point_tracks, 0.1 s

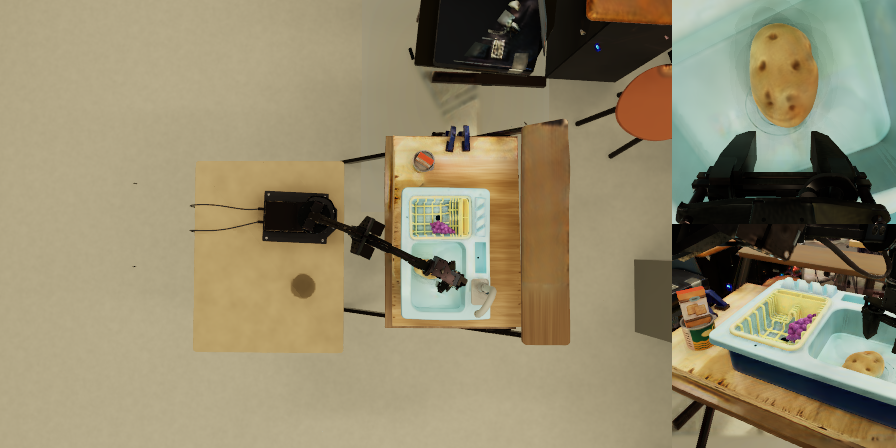R 318 153 1905, 1 4 100, 41 -91 3, 43. Camera 1995, -2 -4 -100
0: (450.9, 277.7, 1.785)
1: (439.7, 285.6, 1.904)
2: (448.4, 266.2, 1.906)

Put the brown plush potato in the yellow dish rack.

0: (450.7, 277.8, 1.785)
1: (439.6, 285.6, 1.904)
2: (448.3, 266.2, 1.906)
